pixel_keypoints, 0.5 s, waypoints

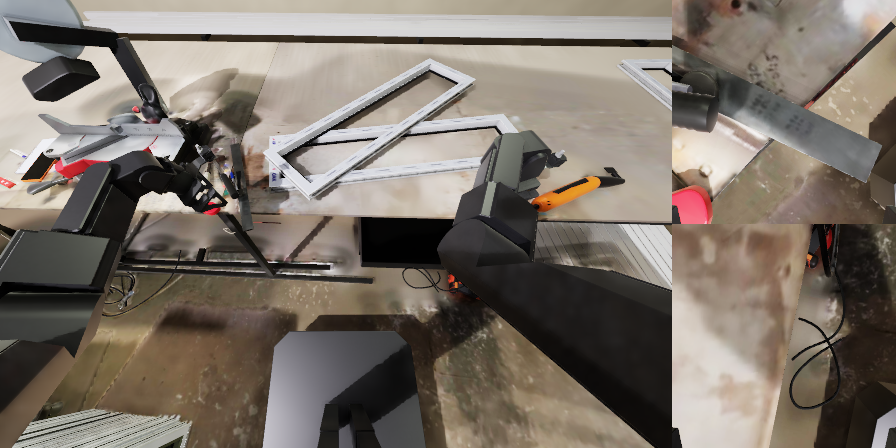R 465 -86 623, 34 42 84, 17 85 -49, 79. L -331 -81 614, 33 16 93, 69 62 -36, 79. Base. Camera 626, 0 -50 -87

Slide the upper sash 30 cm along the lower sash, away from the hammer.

R681413500656432503677478497 L336433500390473497370440502 B524491499
